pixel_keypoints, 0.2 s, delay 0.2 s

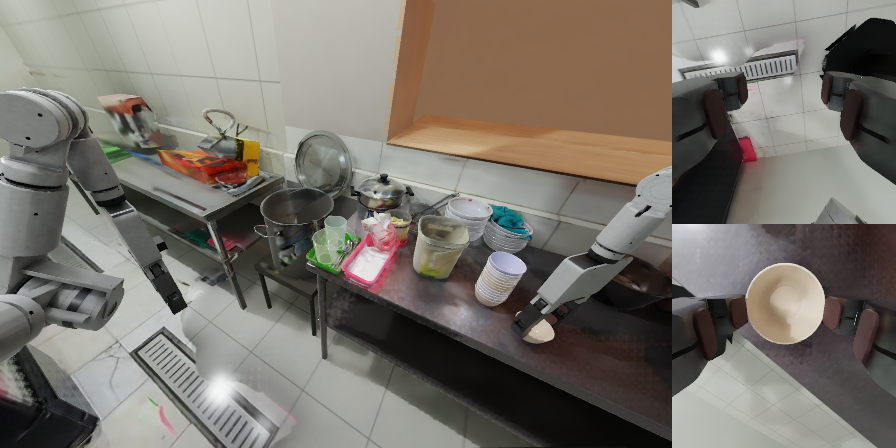R 574 299 664, -1 81 59, 97 -13 19, 85. L -446 194 614, 2 85 53, 76 33 -56, 102. Base. Camera 673, 1 -81 -59

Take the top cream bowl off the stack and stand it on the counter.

R720617503678661501712647505 L315557500 B500500500
